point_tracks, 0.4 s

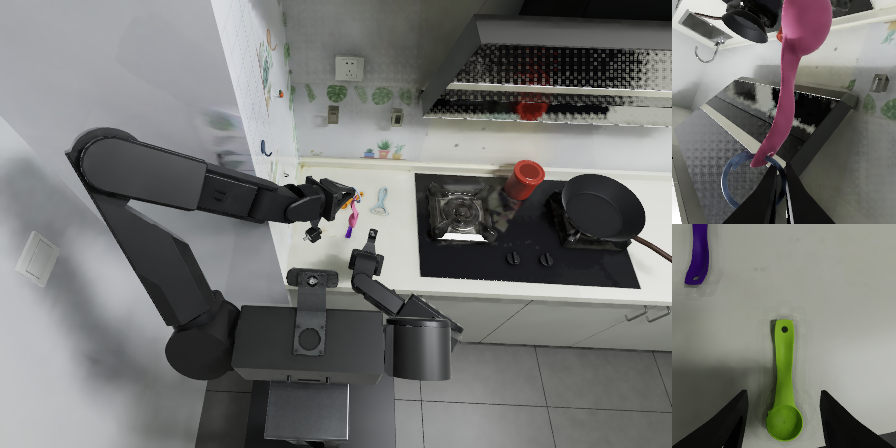R 102 124 1324, 10 6 99, 97 23 -11, 48. L 31 -71 902, 79 -19 58, -60 -46 66, 6. Camera 1271, 1 -51 -86
0: (366.0, 262.9, 1.205)
1: (356.9, 259.0, 1.328)
2: (376.8, 263.8, 1.321)
10: (305.7, 200.9, 0.832)
11: (346.4, 190.2, 0.911)
12: (353.4, 194.8, 0.894)

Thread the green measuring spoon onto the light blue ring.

0: (365.2, 263.0, 1.211)
1: (356.4, 259.5, 1.334)
2: (376.3, 264.2, 1.326)
10: (305.7, 200.9, 0.832)
11: (347.2, 190.7, 0.909)
12: (352.7, 194.3, 0.896)
